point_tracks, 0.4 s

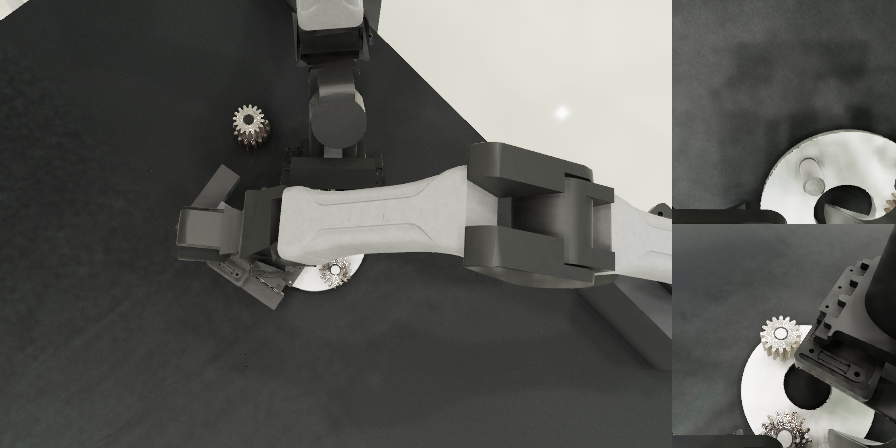R -4 -35 841, -1 83 55, -100 -1 0, 74. L -56 61 837, -12 10 99, 56 -81 15, 68. Camera 846, 0 -20 -98
0: (333.7, 114.8, 0.775)
1: (367.8, 198.1, 0.841)
2: (298.1, 197.4, 0.841)
10: (300.4, 266.4, 0.719)
11: (313.2, 242.6, 0.844)
12: (275.5, 296.8, 0.830)

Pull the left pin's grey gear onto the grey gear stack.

0: (333.7, 116.8, 0.774)
1: (367.4, 200.7, 0.839)
2: (297.5, 199.4, 0.839)
10: (300.4, 266.4, 0.719)
11: (313.2, 242.7, 0.844)
12: (275.5, 296.7, 0.830)
